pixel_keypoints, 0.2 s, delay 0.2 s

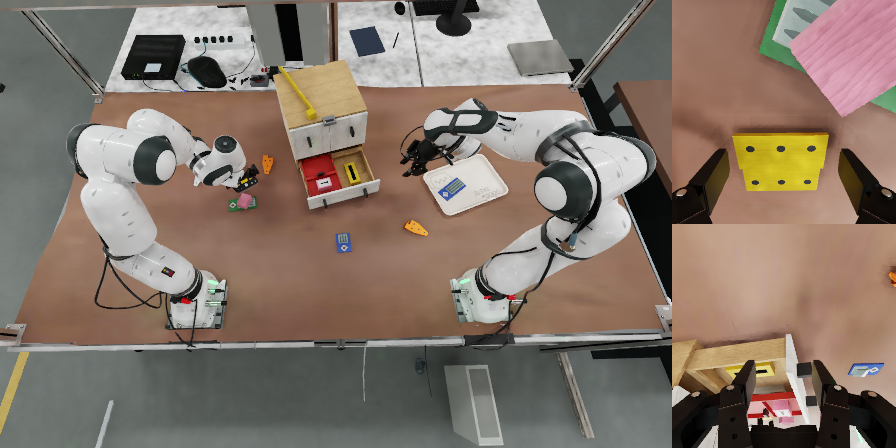R 264 -213 1224, -49 40 78, 8 91 -41, 54. L -397 -176 1378, -11 24 96, -85 49 -22, 88. Camera 1192, -2 -41 -91

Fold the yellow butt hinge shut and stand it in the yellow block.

R590391500567404502570431498 L405425509401449510420433507
